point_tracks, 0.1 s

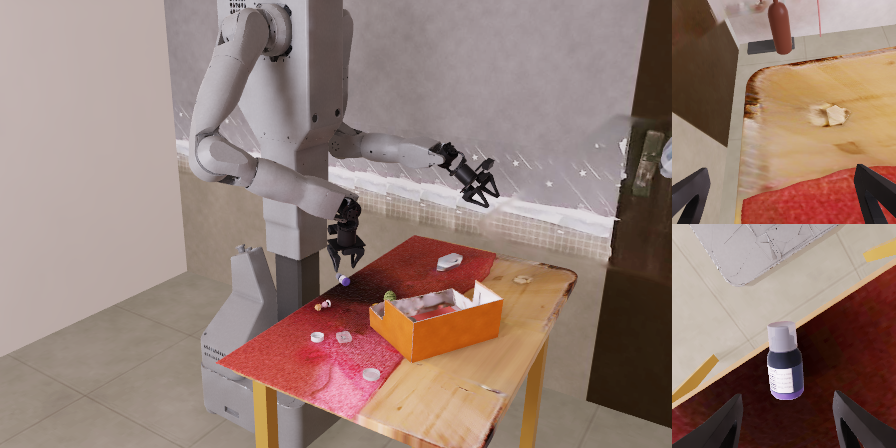R 27 134 2026, -5 87 49, 92 -14 36, 56. L 515 -81 2135, 69 71 -16, -58 40 -71, 89. Base. Head 0 66. Camera 884, 0 -94 -34
0: (346.9, 233.6, 1.968)
1: (333.4, 268.5, 2.013)
2: (355.5, 264.5, 2.040)
10: (465.0, 174.4, 2.154)
11: (484.3, 205.9, 2.097)
12: (497.6, 193.5, 2.174)
base: (0.000, 0.000, 0.000)
head: (0.000, 1.156)

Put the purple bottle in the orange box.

0: (346.8, 234.3, 1.968)
1: (333.1, 269.3, 2.012)
2: (355.7, 265.2, 2.040)
10: (465.0, 174.5, 2.154)
11: (484.3, 205.9, 2.097)
12: (497.6, 193.5, 2.174)
